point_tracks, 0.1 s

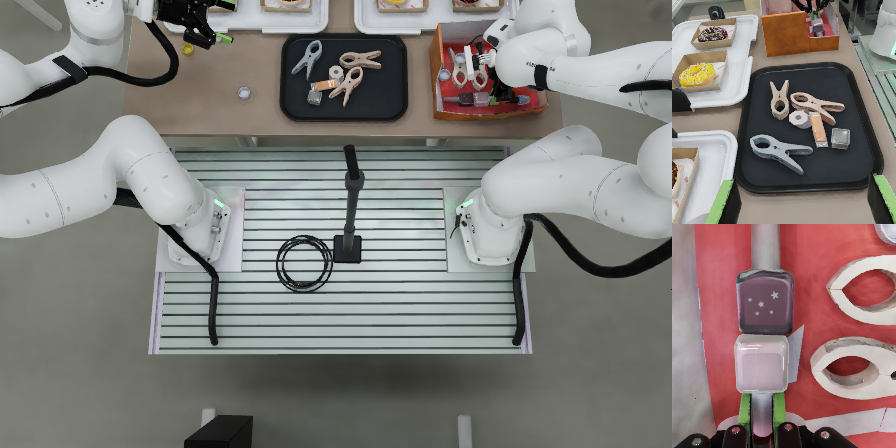R 420 -334 1178, 1 36 93, -3 -93 36, 16. L -232 -457 1019, 90 11 42, -2 98 -22, 88. Camera 1108, -1 -22 -98
0: (511.2, 66.5, 1.065)
1: (495.9, 103.3, 1.171)
2: (493.8, 92.1, 1.184)
10: (179.4, 7.4, 0.968)
11: (232.7, 45.0, 1.007)
12: (236.1, 3.7, 1.030)

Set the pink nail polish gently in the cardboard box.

0: (511.4, 66.3, 1.064)
1: (496.6, 105.9, 1.167)
2: (493.6, 89.2, 1.186)
10: (179.4, 7.3, 0.968)
11: (232.7, 45.0, 1.007)
12: (236.1, 3.7, 1.030)
